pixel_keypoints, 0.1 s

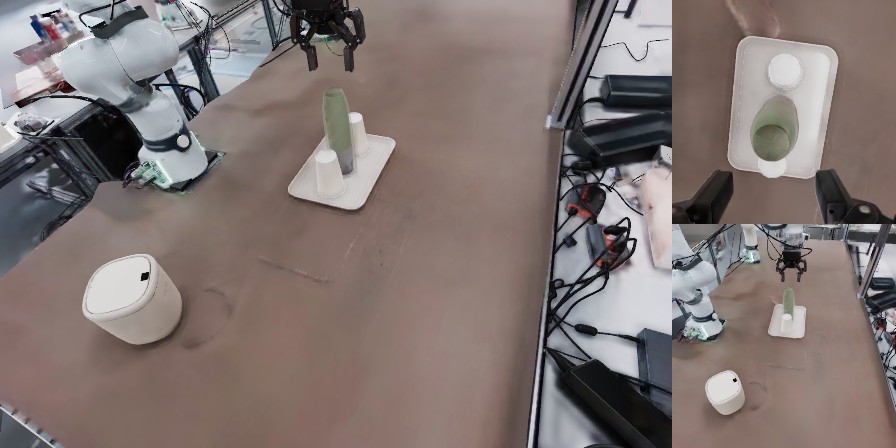R -10 -338 776, 11 68 73, 96 14 -26, 63. Camera 651, -12 -66 -75

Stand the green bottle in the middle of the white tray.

R484163490475257493512256494
